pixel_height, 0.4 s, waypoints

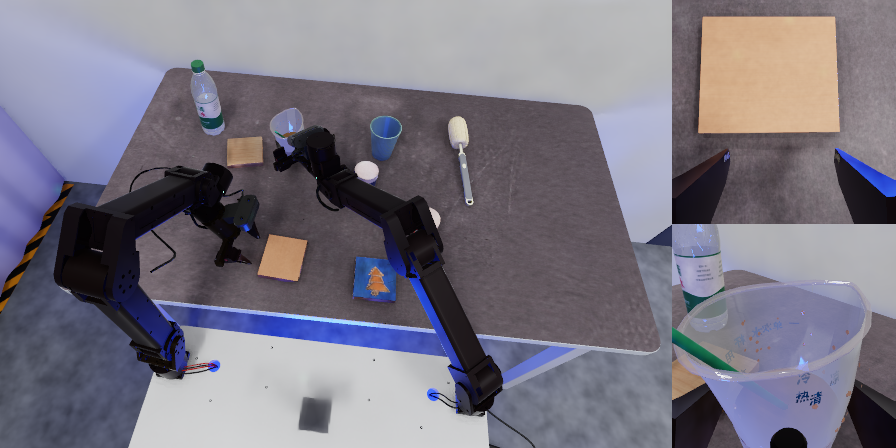R -96 778 738, -52 24 82, 84 -1 54, 76. L -175 828 442, 45 89 -9, -18 -1 -98, 68. Camera 879, 2 85 53, 100 -3 0

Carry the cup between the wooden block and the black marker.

R292147058496502498464 L251249052500500500499
